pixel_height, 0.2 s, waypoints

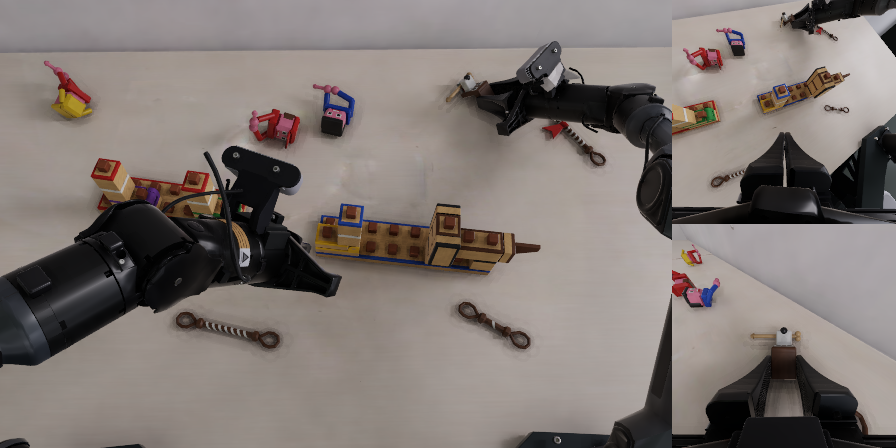R 268 674 611, -68 50 54, 63 1 78, 31. L -40 511 239, 42 82 39, 84 -19 -51, 0. Camera 698, 0 88 47, 100 0 0

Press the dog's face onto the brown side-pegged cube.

R489088053498497499469 L299251187500500500500
